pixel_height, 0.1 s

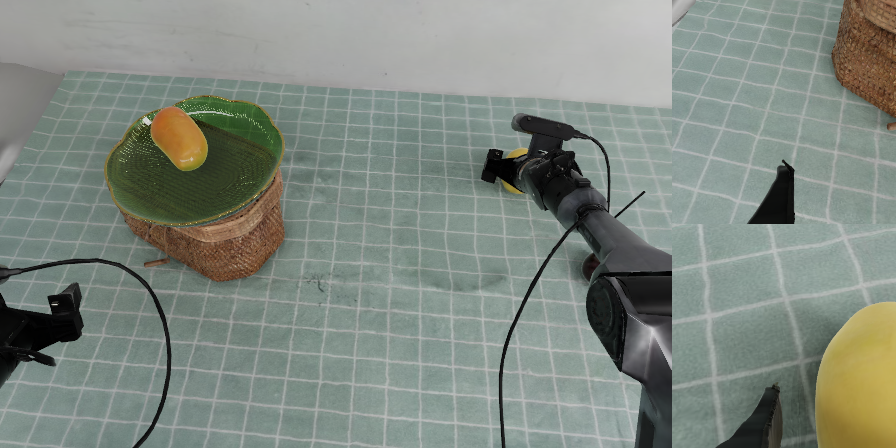R 325 708 597, 14 72 68, 96 6 -27, 94. L -346 546 271, -12 57 81, 99 0 15, 80. Camera 739, 0 82 57, 100 0 0

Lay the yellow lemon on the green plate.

R520170034502499500459 L036299193500500500501
